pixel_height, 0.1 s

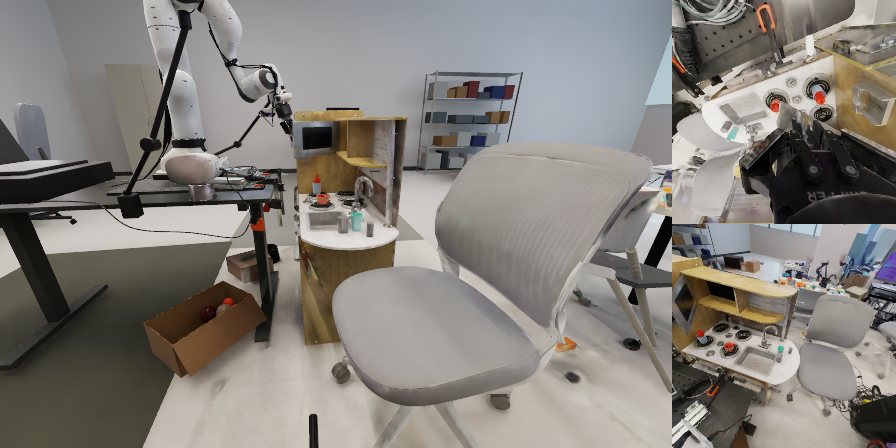R -210 79 1413, 32 95 -7, 21 0 98, 31. Camera 468, 0 35 94, 100 0 0

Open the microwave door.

R294139390500499501517
